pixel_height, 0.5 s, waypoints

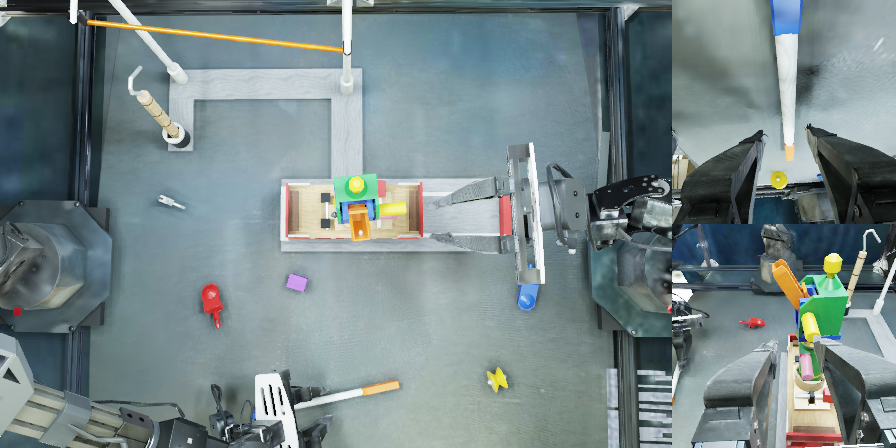R 105 613 55, -98 21 -7, -7 -3 100, 26. L -33 829 -203, 51 85 11, -19 -1 98, 29. Camera 857, -2 100 8, 100 2 0

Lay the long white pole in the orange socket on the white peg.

R438222243500500500499 L328401017500499500501
